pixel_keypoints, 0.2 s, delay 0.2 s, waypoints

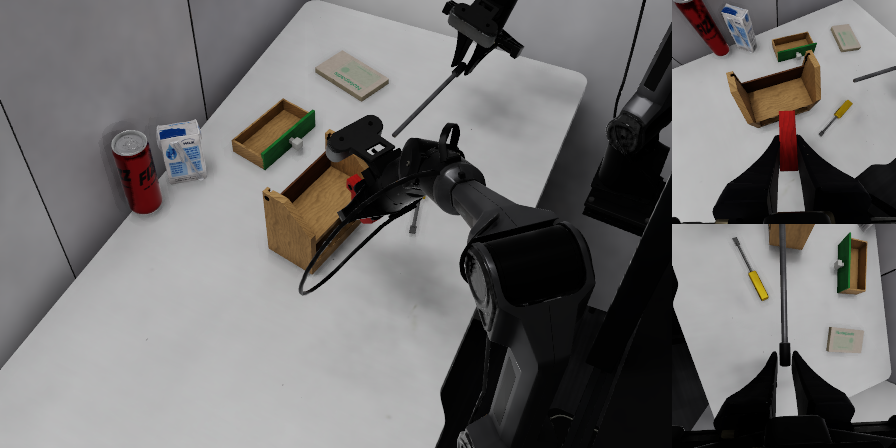R 212 -266 1359, -35 72 61, -77 -58 25, 13. L 45 -35 1141, -30 15 94, 81 -47 34, 18. Camera 1023, 0 -64 -77

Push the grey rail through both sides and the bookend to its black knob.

R628152516602251516593241514 L583412532550443523538456525
